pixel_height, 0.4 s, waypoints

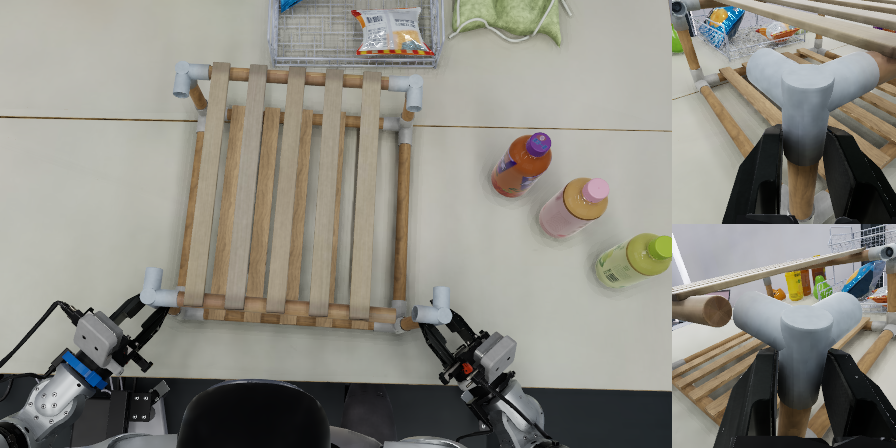R 122 827 108, -62 -9 78, 76 20 62, 22. L -232 827 125, 63 16 76, 77 2 -64, 21. Camera 947, 0 96 26, 100 0 0

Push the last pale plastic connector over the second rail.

R421318112491499490490 L159299121500500500490
